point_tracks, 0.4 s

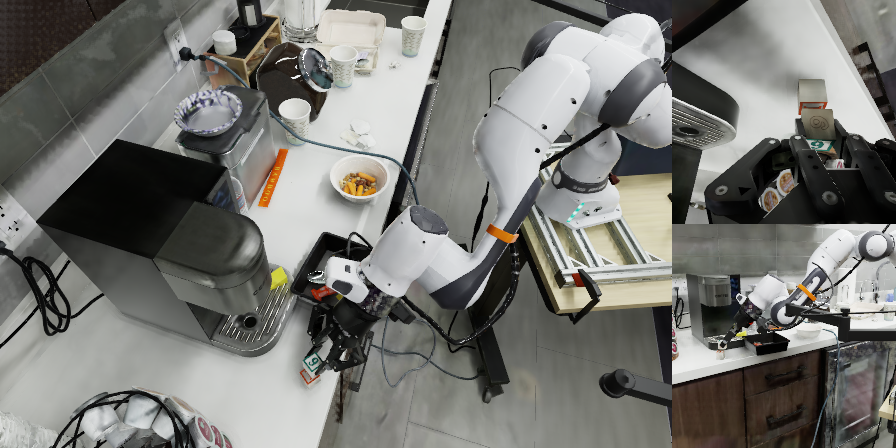R -36 254 768, -52 76 39, 58 65 -50, 30. Camera 833, 0 -60 -80
0: (351.3, 318.0, 0.721)
1: (309.2, 350.8, 0.780)
2: (324.1, 372.7, 0.756)

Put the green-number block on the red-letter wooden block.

0: (346.0, 323.8, 0.720)
1: (308.3, 362.7, 0.772)
2: (314.2, 371.6, 0.762)
